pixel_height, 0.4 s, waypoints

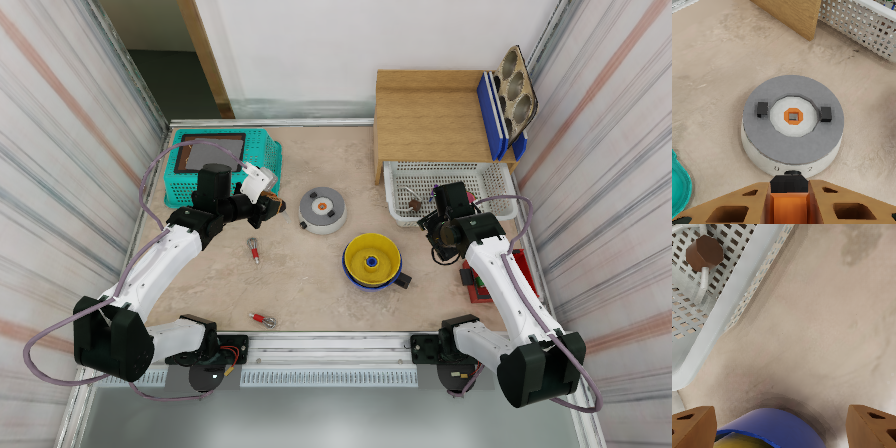R 233 809 410, -2 91 42, 54 37 -76, 54. L -159 762 489, 62 57 54, 69 -6 -72, 14. Camera 960, -1 88 48, 100 1 0

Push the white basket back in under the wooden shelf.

R441245140513467479499 L260205222522509484486
